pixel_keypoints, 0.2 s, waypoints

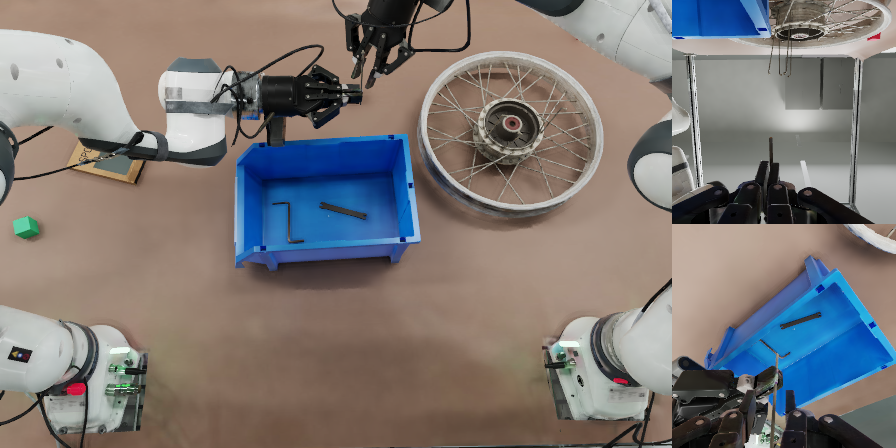R 51 -266 868, -31 66 68, 80 57 -20, 26. L 37 -244 904, 100 -2 1, -2 -94 34, 2. Camera 1065, -1 -33 -94

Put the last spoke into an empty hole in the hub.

R553189496518275497536294497 L456309499519302498519312500
